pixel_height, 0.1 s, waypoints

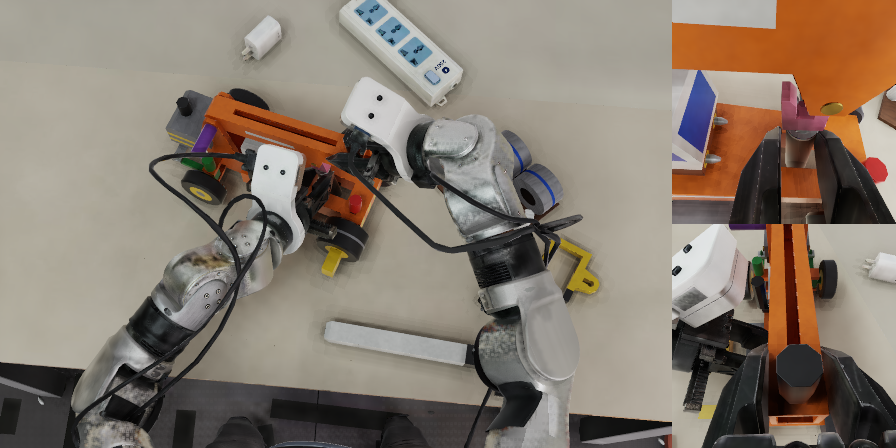R 8 776 344, -71 64 31, 39 -1 92, 26. L -16 859 348, 45 49 75, 89 -23 -39, 17. Camera 935, 0 95 32, 100 0 0

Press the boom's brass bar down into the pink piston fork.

R344152152501500506485 L322175076501500502484
